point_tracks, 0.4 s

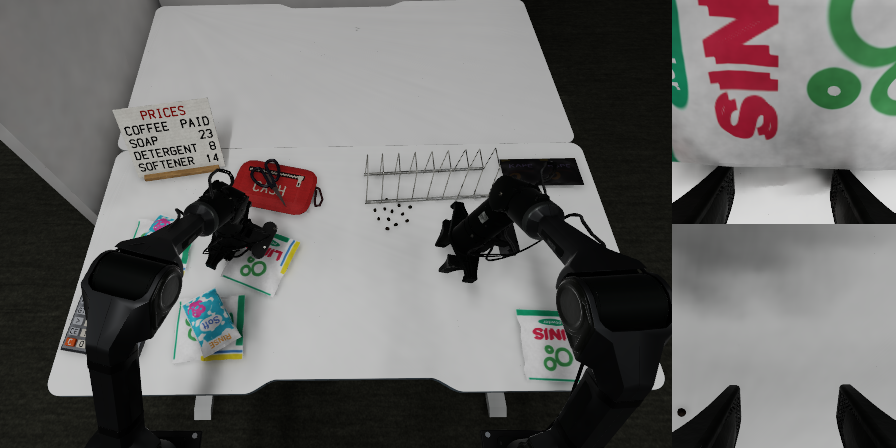R 222 65 855, -29 48 83, 0 87 -50, 51. L -234 46 944, -18 38 91, -38 83 -41, 52. Camera 861, -2 -48 -88
0: (478.7, 228.5, 0.755)
1: (442.7, 240.5, 0.873)
2: (447.2, 272.2, 0.837)
10: (228.8, 224.5, 0.835)
11: (224.0, 258.2, 0.929)
12: (239.4, 231.1, 0.959)

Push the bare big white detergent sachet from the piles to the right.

0: (478.6, 228.5, 0.755)
1: (442.6, 240.4, 0.873)
2: (447.1, 272.4, 0.837)
10: (234.4, 226.5, 0.832)
11: (229.3, 260.4, 0.926)
12: (243.7, 232.9, 0.956)
